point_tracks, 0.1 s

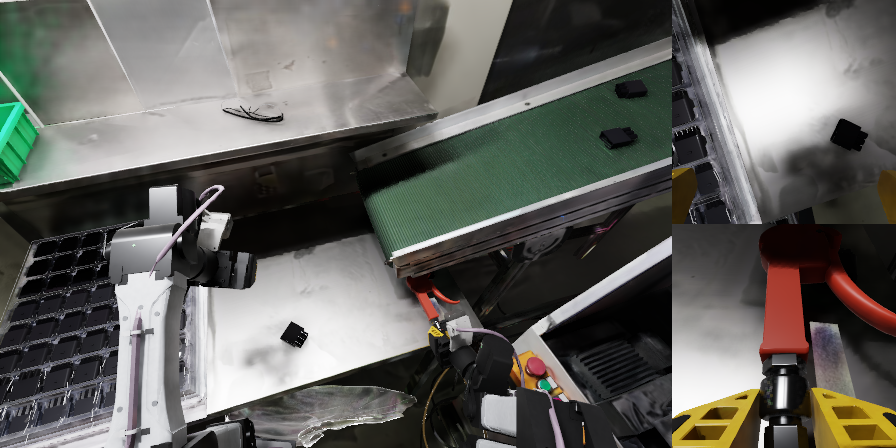R 257 261 820, -27 -38 89, 94 -29 17, 24. L -223 89 634, 2 24 97, 100 5 -4, 94. Camera 841, 0 -65 -76
0: (470.1, 365.8, 0.714)
1: (431.7, 332.2, 0.817)
2: (447.4, 326.2, 0.824)
10: (191.9, 262.9, 0.518)
11: (249.2, 272.4, 0.632)
12: (190.6, 268.9, 0.636)

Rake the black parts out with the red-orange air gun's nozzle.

0: (482.9, 369.6, 0.716)
1: (453.5, 333.2, 0.826)
2: (461.2, 331.8, 0.827)
10: (191.8, 262.9, 0.517)
11: (249.2, 272.4, 0.632)
12: (190.6, 268.8, 0.636)
